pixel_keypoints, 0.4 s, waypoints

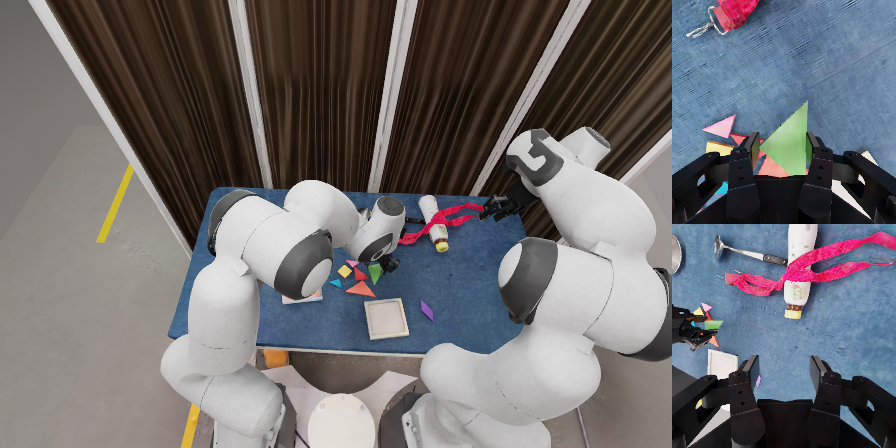R 444 -21 1042, -37 50 78, 91 2 42, 50. L 128 137 1177, -2 56 83, 86 43 -26, 45. Camera 1111, 2 -56 -83

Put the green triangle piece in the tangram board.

R686453500 L545553472542585476540575472
